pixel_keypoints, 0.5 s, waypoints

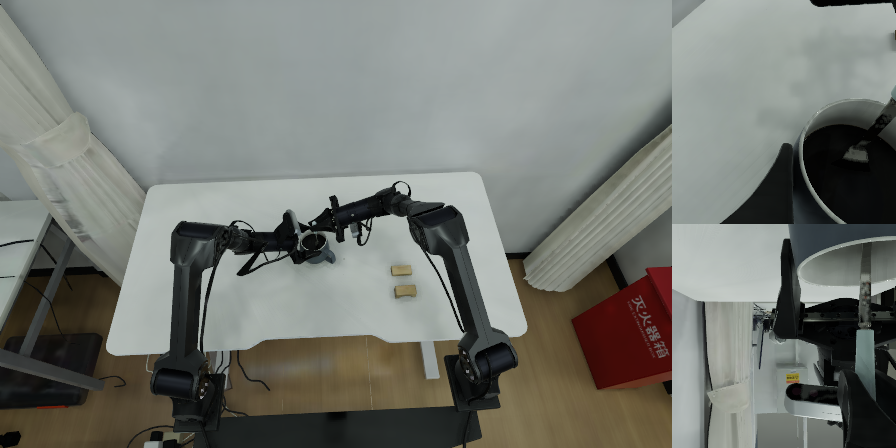R -62 6 1074, -92 31 25, 14 84 -52, 11. L -71 52 1141, 83 2 55, 33 79 -52, 84. Camera 1079, -1 -52 -85

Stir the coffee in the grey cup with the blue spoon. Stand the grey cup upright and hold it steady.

R517487517479503516479510519 L440526500481544503473508497
